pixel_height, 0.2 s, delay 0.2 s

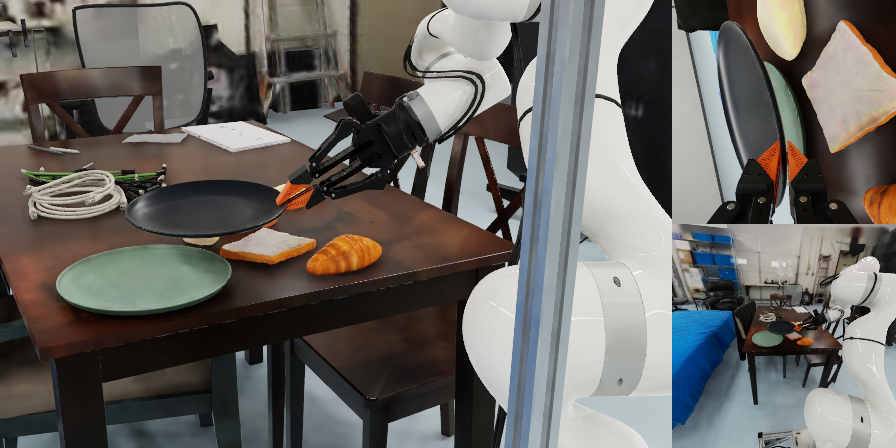R -77 400 1301, -85 50 -13, 50 86 8, 7. Camera 508, 0 32 95, 100 0 0

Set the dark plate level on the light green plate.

R252204108500483500493
